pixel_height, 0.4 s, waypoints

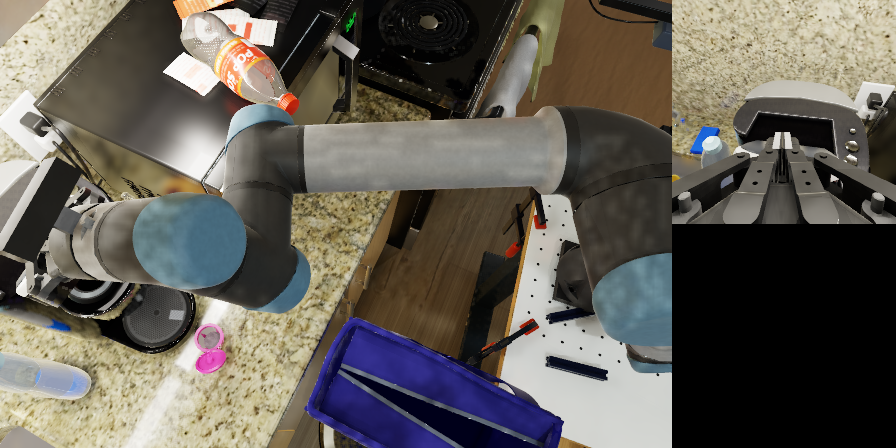R -340 494 195, -81 54 20, 24 0 97, 1. Camera 1310, 0 91 40, 100 0 0

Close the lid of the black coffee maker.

R061254806500500502499
